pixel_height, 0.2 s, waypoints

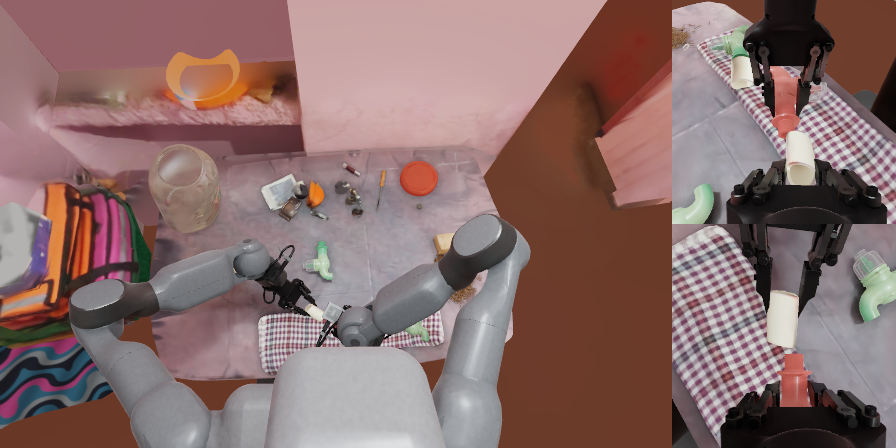R 16 1294 196, -14 97 19, 45 -11 88, 32. L -63 1277 223, 55 77 -32, -53 2 -85, 31. Camera 1355, 0 93 36, 100 -1 0

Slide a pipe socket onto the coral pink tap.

R338323058500501500468 L313311077498498499469
